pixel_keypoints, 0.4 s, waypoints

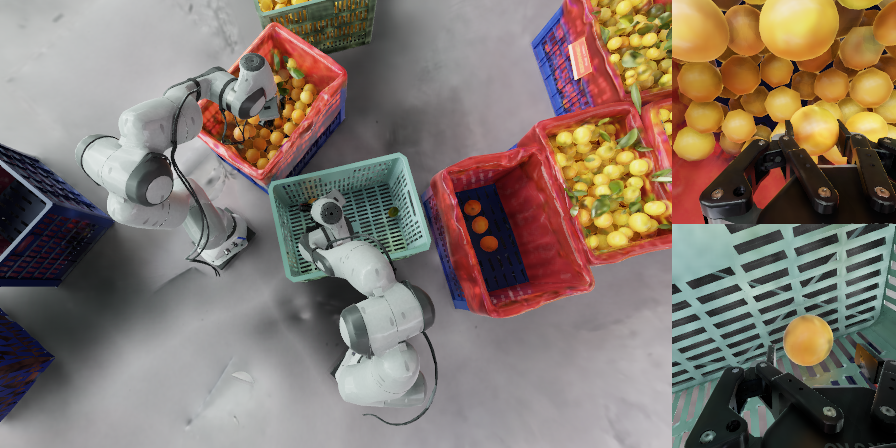R -83 -67 1321, -20 -10 97, -98 -4 -21, 81. L -225 -387 1245, 2 19 98, 54 -83 15, 44. Camera 1350, 0 -18 -98

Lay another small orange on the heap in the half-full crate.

R483478516492476516465473514 L437328520445349516441357521
